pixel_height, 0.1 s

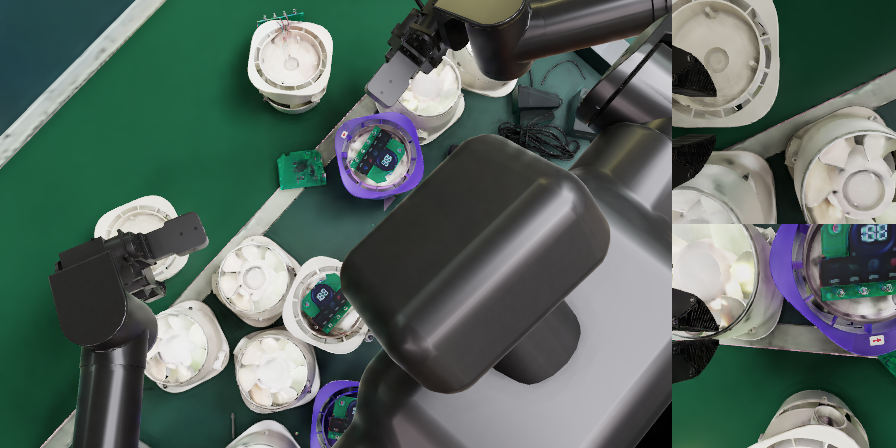R 108 1084 439, -14 98 11, -79 -18 59, 6. L -296 1080 87, 0 100 0, 40 0 -92, 34. Camera 1187, 0 99 15, 100 0 0

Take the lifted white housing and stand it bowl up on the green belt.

R403065120500500500494 L146272138500500500501
